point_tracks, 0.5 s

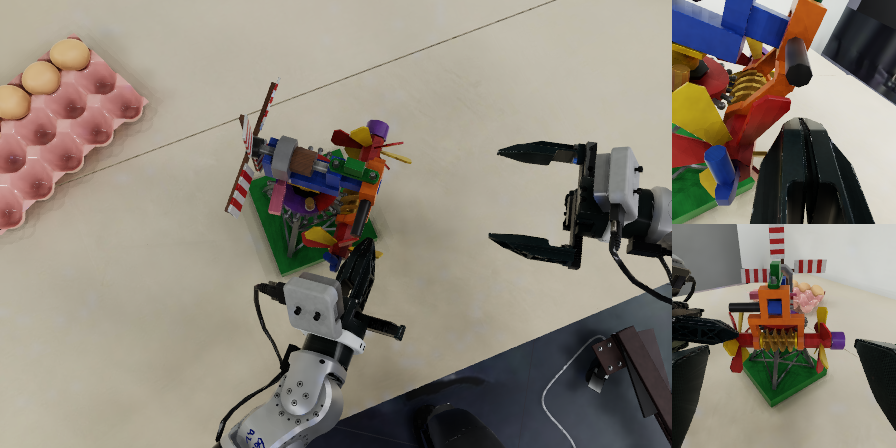R 162 -28 668, -98 -15 9, 17 -94 28, 81. L 32 25 715, 35 -88 33, 88 19 -44, 0. Camera 829, 0 -28 -96
0: (634.1, 213.5, 0.657)
1: (499.9, 245.5, 0.654)
2: (510.7, 146.5, 0.683)
10: (324.6, 358.8, 0.676)
11: (375.7, 250.7, 0.711)
12: (358.2, 246.6, 0.720)

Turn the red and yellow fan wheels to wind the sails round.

0: (634.1, 213.3, 0.657)
1: (500.0, 245.6, 0.654)
2: (510.8, 146.2, 0.683)
10: (328.7, 363.7, 0.679)
11: (381.2, 257.2, 0.716)
12: (363.7, 252.9, 0.724)
